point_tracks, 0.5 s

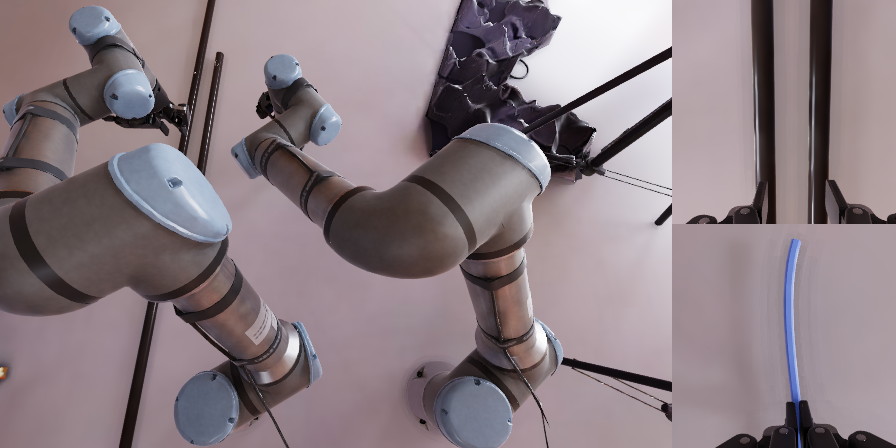R -108 -205 969, 1 34 94, 68 -69 24, 5. L -421 -243 877, 1 33 94, -100 -1 1, 44. Camera 871, -1 -33 -94
0: (293.5, 127.7, 0.856)
1: (295.5, 155.8, 0.966)
2: (301.8, 150.1, 0.972)
10: (150.5, 99.5, 0.764)
11: (162.6, 130.7, 0.877)
12: (186.8, 130.9, 0.877)

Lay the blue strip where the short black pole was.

0: (293.2, 129.4, 0.861)
1: (296.3, 156.2, 0.972)
2: (301.2, 151.7, 0.977)
10: (150.4, 99.4, 0.764)
11: (162.4, 130.6, 0.877)
12: (186.7, 130.8, 0.876)
